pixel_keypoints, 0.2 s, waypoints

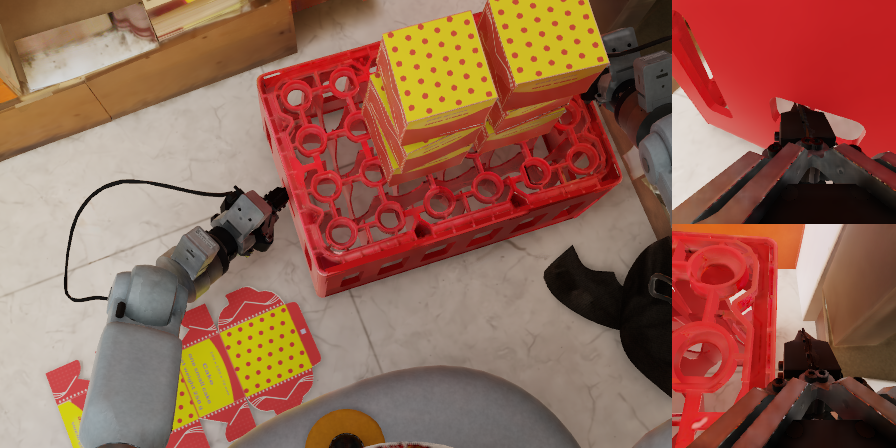R 347 -248 1254, -19 -56 80, 95 -32 0, 0. L -63 -56 1319, 61 -53 59, 70 71 -8, 0. Camera 1365, 0 -21 -98

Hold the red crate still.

R779293499735241498749234498 L408513509465456509456441509
